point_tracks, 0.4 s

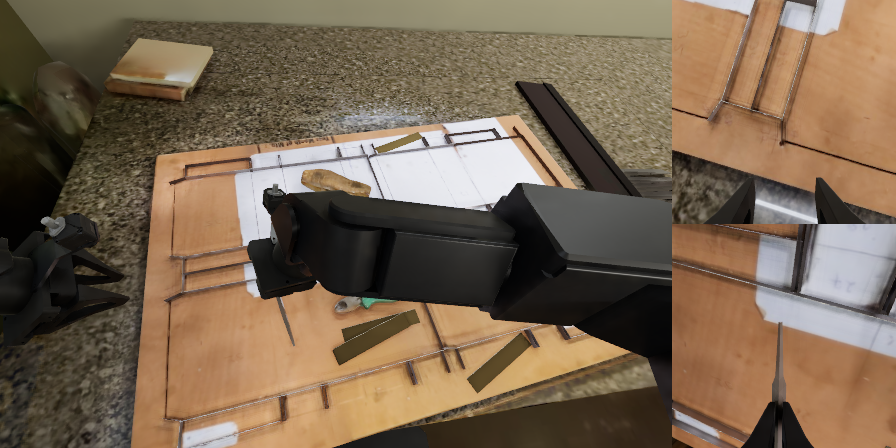R -84 91 418, -38 56 74, 84 -11 53, 4. L -288 84 374, 38 24 89, 51 75 -42, 33. Camera 506, 8 -51 -86
0: (303.1, 244.6, 0.330)
1: (270.7, 288.2, 0.412)
2: (286.1, 284.5, 0.424)
10: (-23.8, 284.3, 0.267)
11: (118.5, 306.6, 0.363)
12: (111.0, 272.3, 0.385)

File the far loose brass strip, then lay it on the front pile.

0: (267.0, 272.7, 0.340)
1: (238.1, 312.9, 0.416)
2: (251.7, 309.5, 0.428)
10: (-65.0, 273.2, 0.261)
11: (91.1, 296.8, 0.359)
12: (82.6, 262.6, 0.380)
